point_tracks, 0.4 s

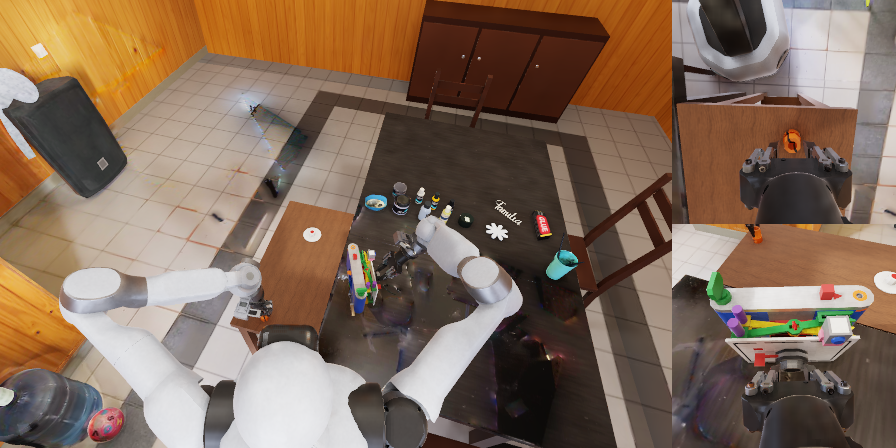R 162 199 1260, -52 59 62, -11 -77 63, 36. L -261 325 1184, 0 57 82, -98 -17 11, 38. Camera 1162, 2 -63 -77
0: (398.2, 259.6, 1.186)
1: (379.7, 282.3, 1.243)
2: (376.9, 269.6, 1.278)
10: (257.1, 302.0, 1.085)
11: (255.9, 312.7, 1.187)
12: (271.4, 315.9, 1.181)

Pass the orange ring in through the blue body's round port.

0: (398.3, 259.6, 1.186)
1: (378.8, 278.1, 1.254)
2: (377.8, 273.6, 1.267)
10: (257.2, 302.3, 1.090)
11: (255.8, 312.8, 1.192)
12: (271.6, 316.2, 1.185)
